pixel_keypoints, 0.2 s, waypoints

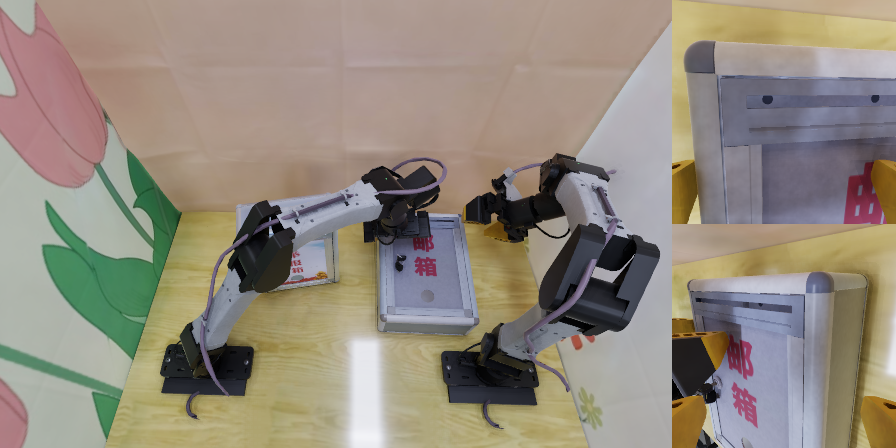R 323 3 839, -60 25 76, 79 36 50, 82. L 148 22 890, 22 31 93, 97 -10 -20, 94. Camera 873, -2 -53 -85

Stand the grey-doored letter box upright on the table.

R693480499628490503653512498 L564499489593522485544527490
